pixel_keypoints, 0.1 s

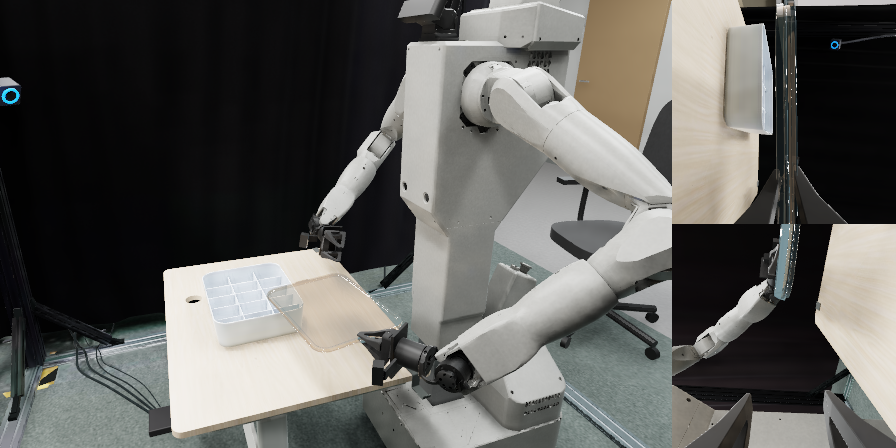R 8 89 1454, 29 39 -87, -16 92 36, 45. L 60 248 1041, -83 -20 52, 0 -94 -35, 9. Camera 714, 0 -94 -34

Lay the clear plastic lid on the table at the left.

R486513498501523499495555501 L586709471531677466531689464
